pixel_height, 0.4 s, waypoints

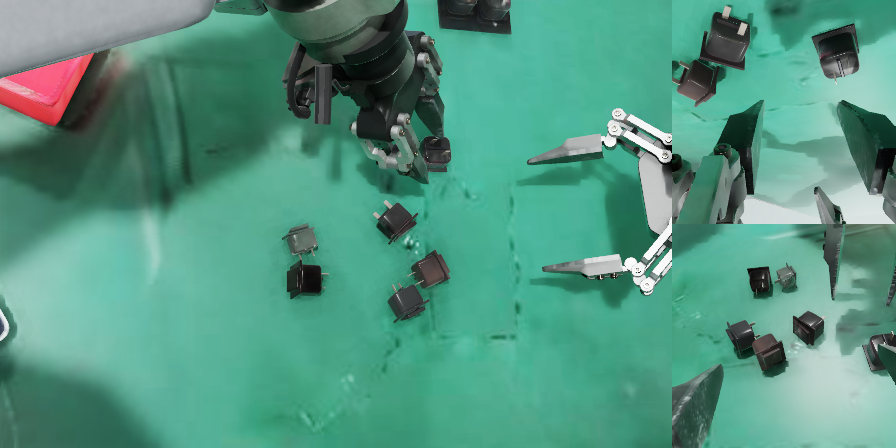R 327 600 199, -83 56 -6, -7 0 100, 88. L 244 628 254, 57 80 -16, 31 -3 95, 43. Camera 697, 24 93 28, 97 -25 0

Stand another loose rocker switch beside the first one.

R540215097500500500500 L393183054501548510499
